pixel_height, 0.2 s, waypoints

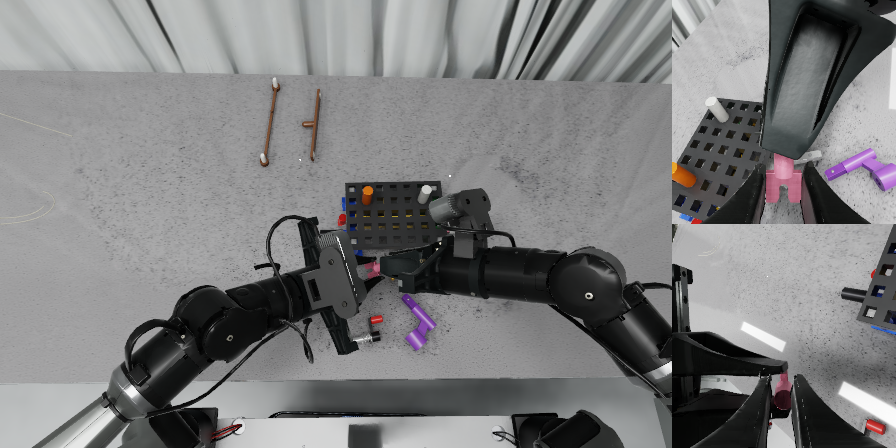R 76 540 162, -76 59 28, 65 65 39, 9. L 46 557 156, 78 48 39, 31 24 -92, 19. Camera 740, 0 93 37, 100 0 0

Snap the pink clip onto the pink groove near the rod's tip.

R393263199499499500491 L370271183500500500481
